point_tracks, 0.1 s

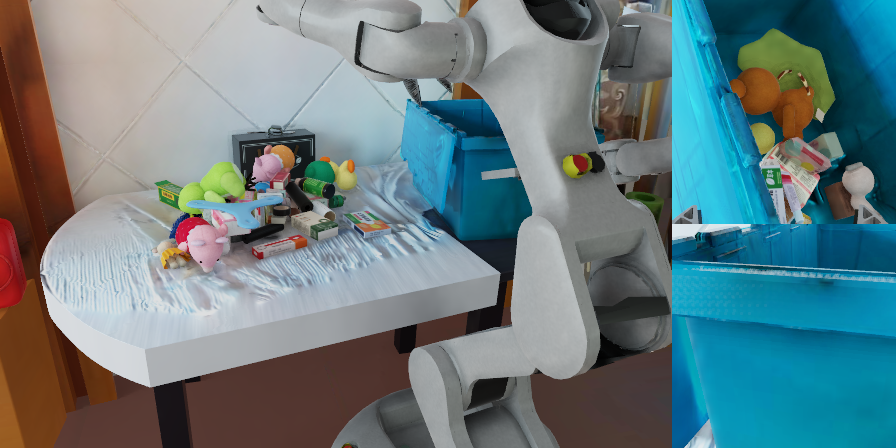R 433 -130 1357, -37 -1 93, 92 -13 36, 119. L 266 -353 1445, 51 54 67, 86 -31 -40, 78. Camera 611, 1 -93 -38
0: (539.8, 169.2, 1.246)
1: (483.4, 175.8, 1.332)
2: (527.3, 170.4, 1.382)
10: (416.1, 61.2, 1.365)
11: (451.2, 86.6, 1.425)
12: (417.5, 101.4, 1.465)

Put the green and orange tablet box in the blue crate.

10: (406.1, 64.6, 1.361)
11: (441.5, 91.2, 1.425)
12: (403.1, 107.1, 1.460)
